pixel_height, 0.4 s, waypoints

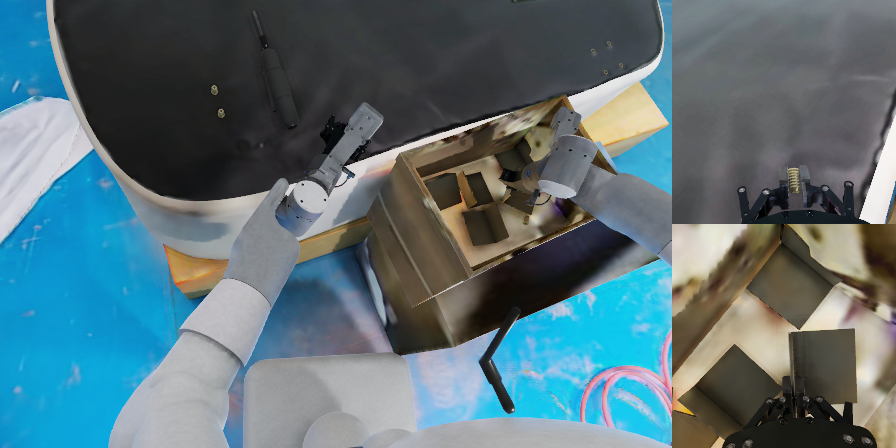R 522 743 395, 25 91 33, 90 -9 -42, 3. L 152 689 465, 40 32 86, 86 18 -47, 11. Camera 1486, 16 92 35, 99 -17 0

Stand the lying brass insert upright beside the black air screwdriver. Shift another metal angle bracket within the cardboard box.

R506178751503500506497 L353126806500500500489
